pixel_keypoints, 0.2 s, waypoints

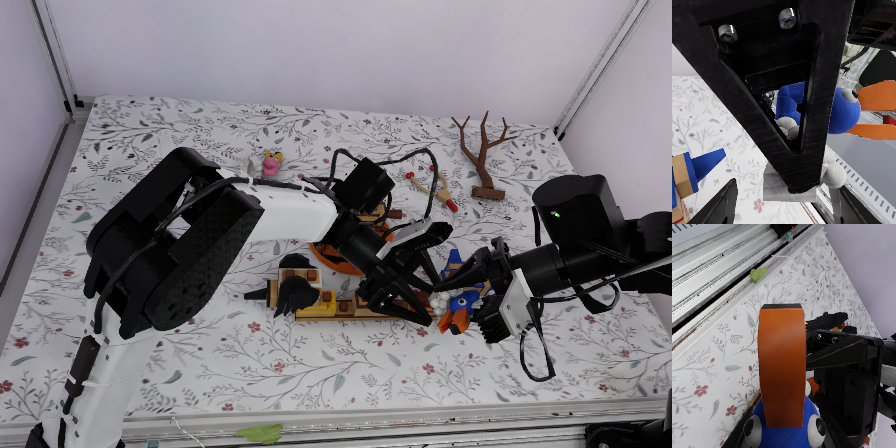R 152 101 616, -83 37 41, -46 -87 -16, 42. L 131 109 642, 76 63 -13, -48 42 -77, 65. Camera 699, 15 -62 -77

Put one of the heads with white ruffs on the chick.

R706570498622637498606589502 L534537478592651466614596474
